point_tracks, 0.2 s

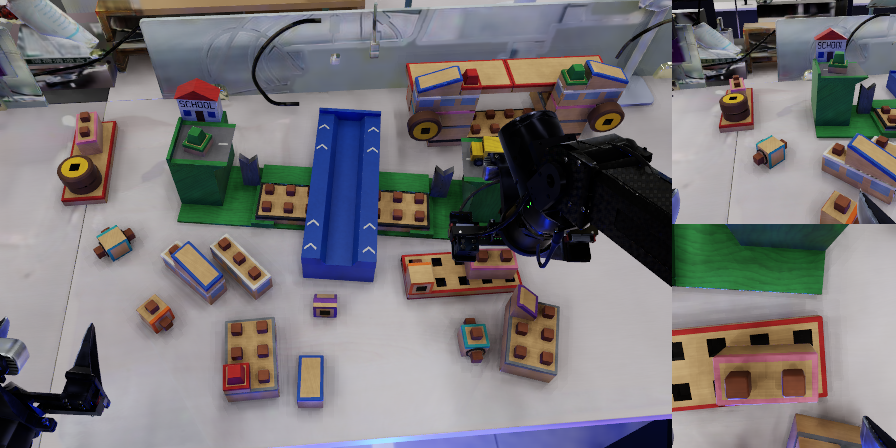R 215 33 729, -1 32 95, 100 0 1, 86. L -305 114 600, 4 -76 65, 100 7 1, 88. Camera 710, 1 -56 -83
0: (537.3, 219.6, 0.615)
1: (463.0, 250.0, 0.728)
2: (546.4, 250.4, 0.729)
10: (-4.0, 448.1, 0.522)
11: (96.9, 335.7, 0.601)
12: (-6.2, 329.1, 0.600)

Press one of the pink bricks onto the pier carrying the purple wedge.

0: (526.6, 227.0, 0.643)
1: (456.1, 256.9, 0.756)
2: (537.2, 256.0, 0.758)
10: (-4.1, 448.1, 0.522)
11: (96.9, 335.6, 0.601)
12: (-6.2, 329.1, 0.600)
